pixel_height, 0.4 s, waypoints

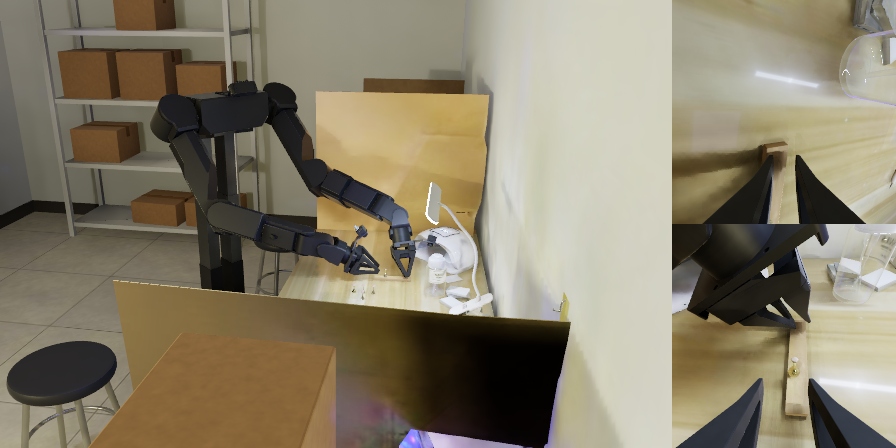R 119 764 1708, 91 42 -2, -4 3 -100, 34. L 212 774 1691, 14 86 -48, 1 -49 -87, 17. Camera 797, 0 34 94, 100 0 0

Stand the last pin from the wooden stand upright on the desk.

R382269033497499500501 L406274021501500501499
